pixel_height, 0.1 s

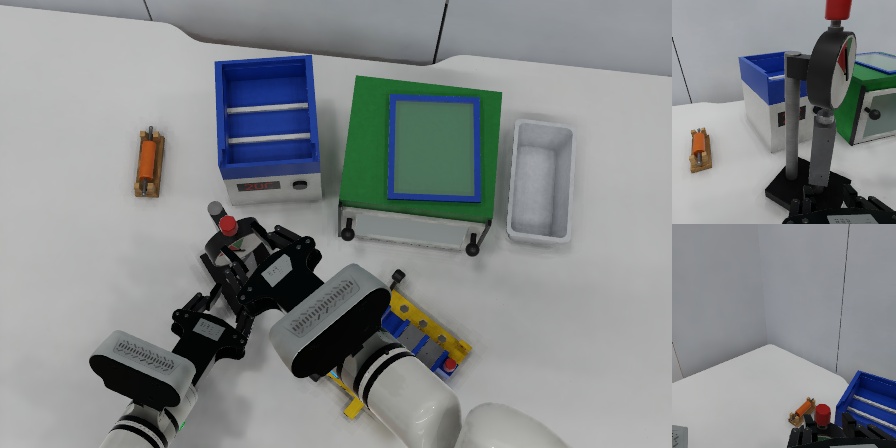R -85 787 238, -62 41 67, 74 1 68, 30. L -125 968 224, 35 49 80, 92 -1 -39, 33. Camera 1025, 0 95 32, 100 0 0

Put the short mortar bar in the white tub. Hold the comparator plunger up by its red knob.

R266261218496490498501 L211309084501507500501
